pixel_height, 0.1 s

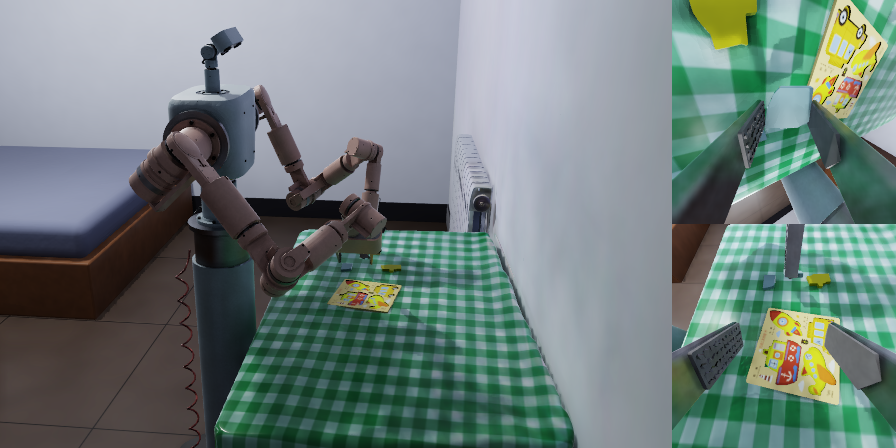R 55 742 1752, 7 72 69, 99 1 -11, 81. L 88 807 1934, -11 89 -45, -6 -46 -89, 41. Camera 869, 0 34 94, 100 0 0

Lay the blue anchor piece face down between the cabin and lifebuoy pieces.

R355258131487499500501 L365256054518501495496
